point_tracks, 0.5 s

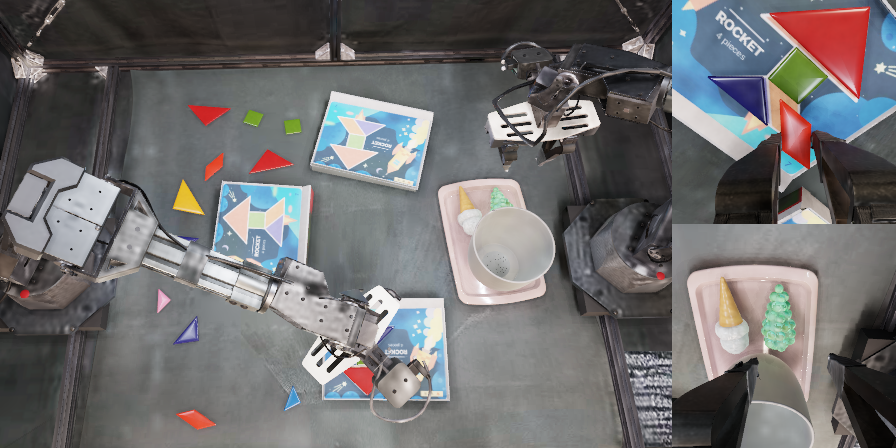R 291 -99 874, 2 39 92, 99 -11 3, 45. L 22 171 862, 5 27 96, -70 69 -16, 20. Camera 918, 0 -37 -93
0: (549.4, 116.3, 0.763)
1: (503.0, 162.3, 0.873)
2: (544.3, 157.7, 0.875)
10: (347.5, 328.9, 0.747)
11: (341.0, 345.5, 0.859)
12: (359.1, 326.7, 0.865)

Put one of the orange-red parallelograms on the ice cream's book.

0: (549.2, 116.3, 0.763)
1: (502.9, 162.4, 0.873)
2: (544.4, 157.7, 0.875)
10: (352.2, 326.2, 0.750)
11: (350.1, 340.8, 0.863)
12: (362.4, 327.5, 0.867)
